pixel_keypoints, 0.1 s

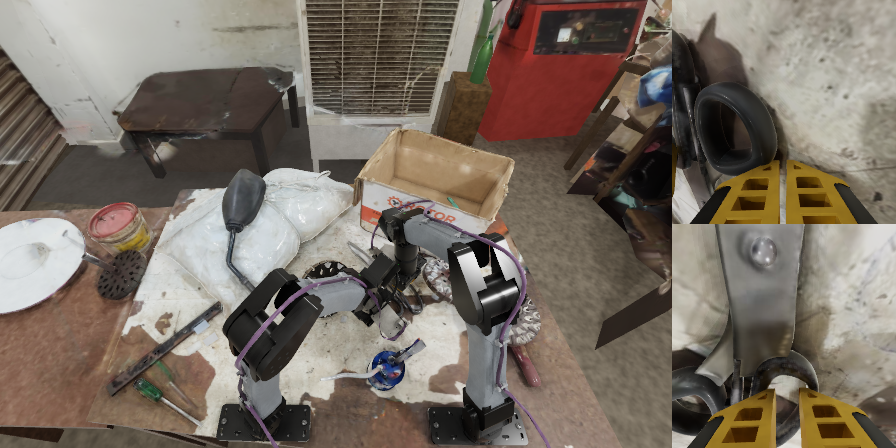R 188 167 906, 11 69 71, 72 -55 42, 10. L 114 226 873, 32 41 85, -70 71 -7, 0. Camera 840, -1 -63 -78

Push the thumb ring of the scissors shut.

R569554512564597512569590508 L536610502542629503549617504
